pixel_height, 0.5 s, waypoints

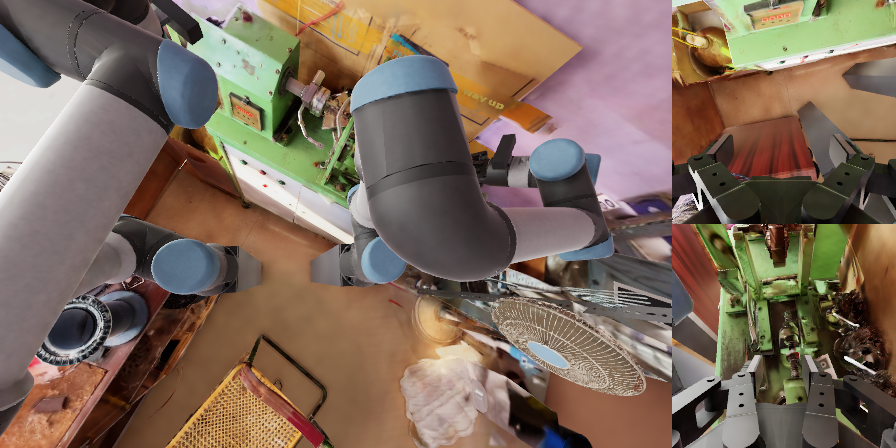R 459 601 301, -54 79 30, 53 4 85, 36. L -224 510 355, 1 100 2, 79 0 -61, 85. Camera 828, 20 96 21, 98 -20 0

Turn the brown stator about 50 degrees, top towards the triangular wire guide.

R405139236528490539501 L179101318
